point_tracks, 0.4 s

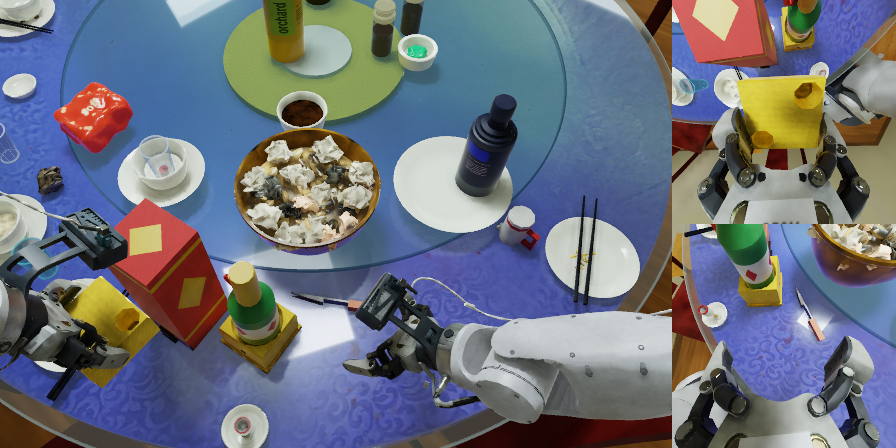R 46 159 796, -70 -5 71, 56 -66 50, 125. L -276 124 614, 22 26 94, 78 54 -33, 96. Camera 900, 0 -52 -85
0: (433.2, 347.6, 0.710)
1: (339.9, 369.1, 0.760)
2: (391.2, 294.8, 0.832)
10: (15.5, 322.7, 0.501)
11: (129.8, 363.0, 0.595)
12: (66.1, 302.1, 0.633)

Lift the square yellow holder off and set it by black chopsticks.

0: (395.7, 370.6, 0.746)
1: (303.3, 380.8, 0.787)
2: (357.1, 305.9, 0.855)
10: (9.0, 360.8, 0.535)
11: (107.0, 382.6, 0.636)
12: (67.9, 343.9, 0.660)
